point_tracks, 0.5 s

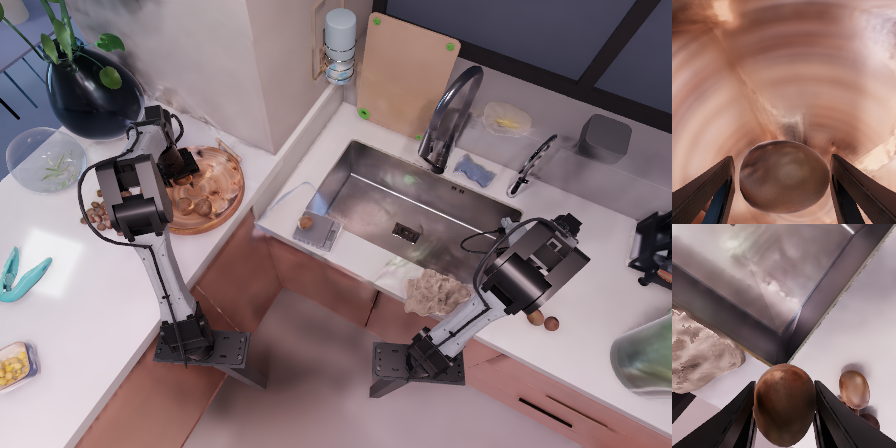R 449 109 1030, -3 28 96, 99 -12 7, 39. L -435 -127 1095, -11 32 94, 86 -45 25, 65. Camera 1094, 2 -46 -89
0: (528.4, 255.8, 0.914)
1: (494.8, 266.4, 1.028)
2: (516.2, 263.7, 1.031)
10: (168.9, 158.7, 0.982)
11: (195.8, 172.7, 1.106)
12: (167.1, 185.3, 1.085)

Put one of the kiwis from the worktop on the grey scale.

0: (501.0, 249.0, 0.924)
1: (471.2, 260.9, 1.036)
2: (491.3, 257.4, 1.041)
10: (168.9, 158.7, 0.982)
11: (195.9, 172.6, 1.106)
12: (166.9, 185.4, 1.085)
